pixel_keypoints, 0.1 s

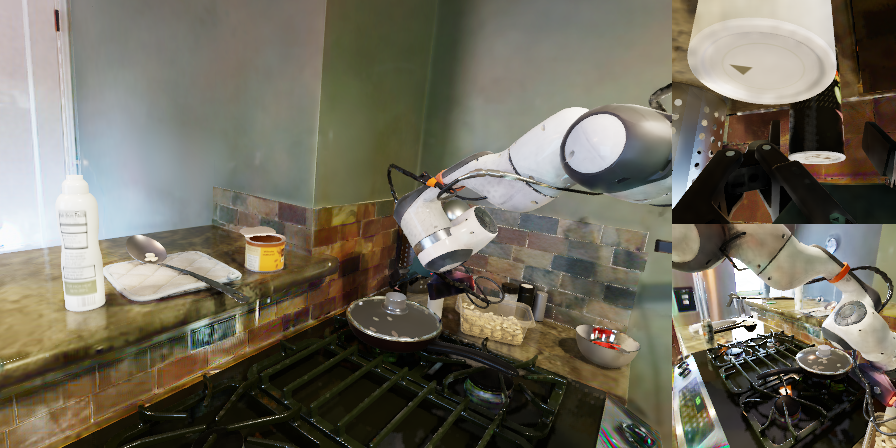R 181 164 1070, -39 51 76, -87 5 -49, 63. Camera 447, 8 -98 -21

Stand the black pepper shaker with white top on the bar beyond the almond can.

R587562511573586509553591513
